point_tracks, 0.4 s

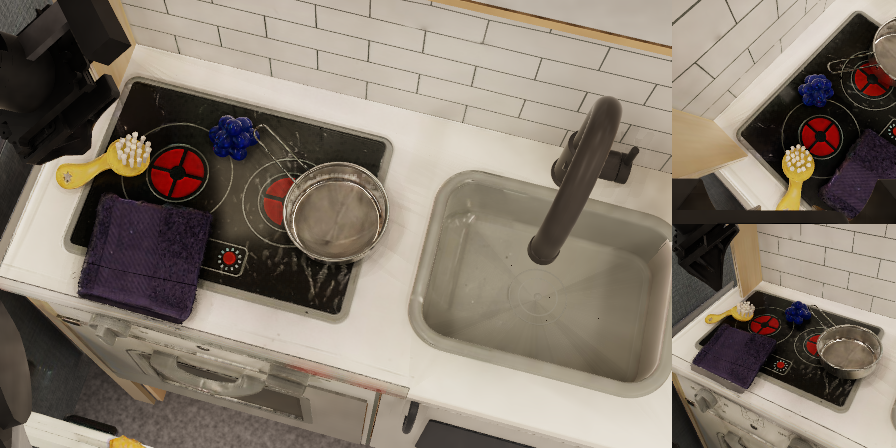R -239 -86 846, 43 6 90, 47 84 -28, 44. Camera 916, 0 -36 -93
0: (-38.5, 103.5, 0.738)
1: (53.8, 98.6, 0.855)
2: (81.6, 156.4, 0.837)

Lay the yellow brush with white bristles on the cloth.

0: (-45.5, 104.5, 0.764)
1: (55.6, 118.6, 0.878)
2: (66.5, 176.3, 0.855)
